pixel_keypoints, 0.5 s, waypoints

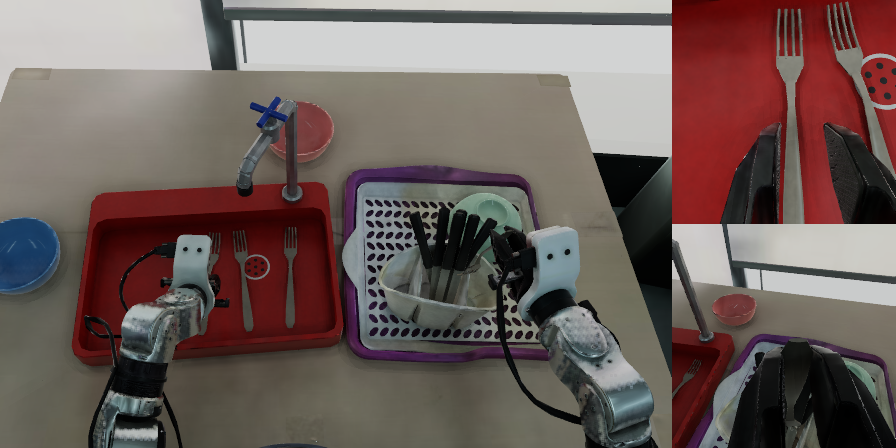R 202 15 701, -28 -69 67, 96 -22 18, 14. L -205 87 913, -1 -19 98, 100 4 1, 24. Camera 885, 6 -52 -85

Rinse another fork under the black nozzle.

R728627500673517513689514508 L354616499383579499358577498
